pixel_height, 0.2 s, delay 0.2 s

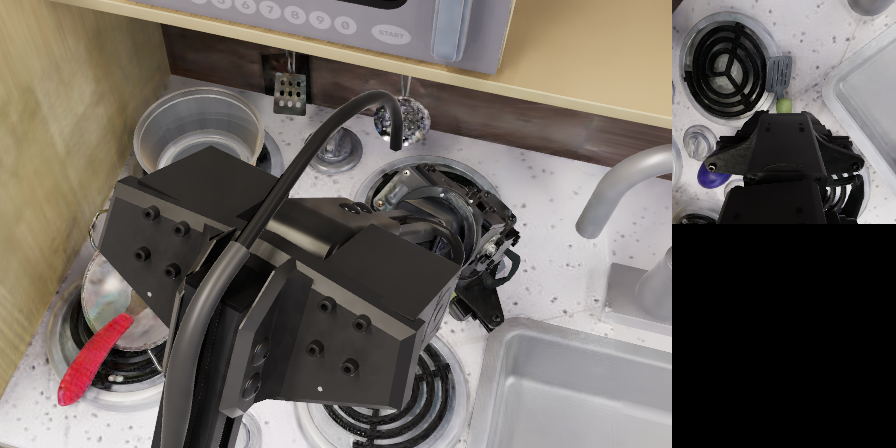R 88 600 350, 6 95 31, 58 22 -79, 30. Camera 648, 0 83 56, 100 0 0

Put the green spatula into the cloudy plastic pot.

R450291041500501501502
